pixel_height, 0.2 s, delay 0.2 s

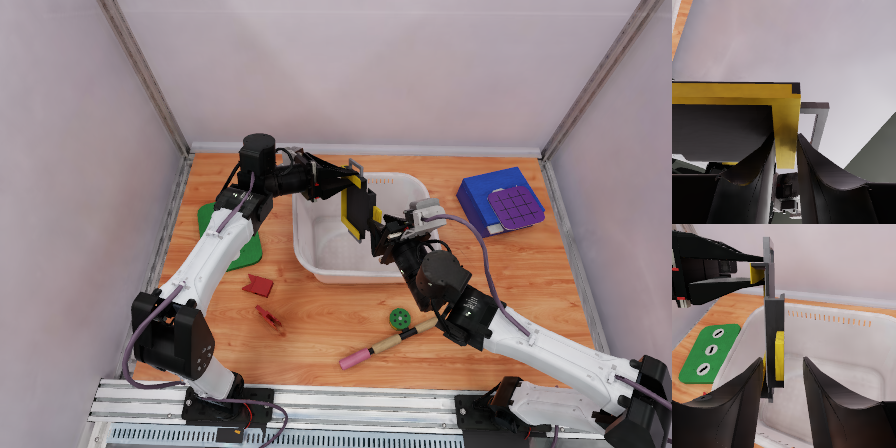R 77 644 386, -37 0 93, 91 20 36, 31. L 19 617 473, 91 21 35, 0 -86 50, 16. Camera 970, -1 86 51, 100 1 0

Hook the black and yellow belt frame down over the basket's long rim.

R380216340501500503469 L349176358502500500484
